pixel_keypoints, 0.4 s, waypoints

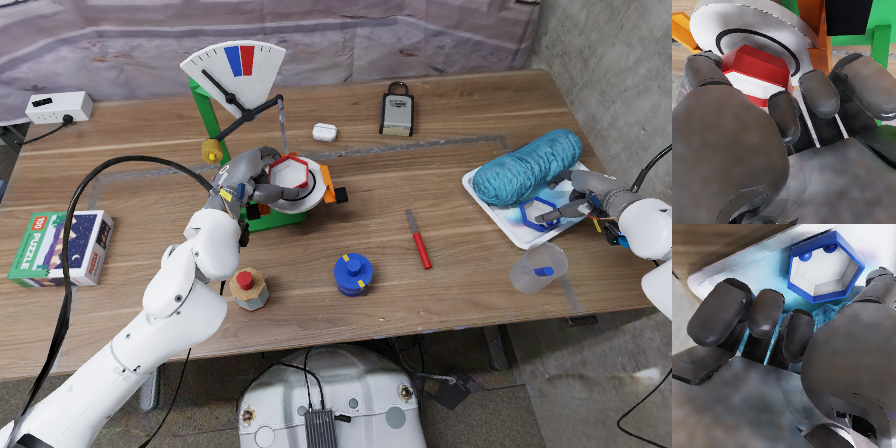R 461 -38 853, -18 39 90, -52 74 -43, 82, tips -56 -118 237, -54 -217 237, -14 -136 142, 7 -136 145, 23 -142 130. L -96 -85 765, 53 9 84, -53 -74 42, 71, tips -44 125 233, -47 213 234, -12 139 144, 10 141 147, 28 145 133. Camera 788, 0 -50 -86

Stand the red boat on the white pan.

R755432500720447502706502498t500500500i500501500m500500500l500500500 L408410516447419502459443526i500500500r500500500
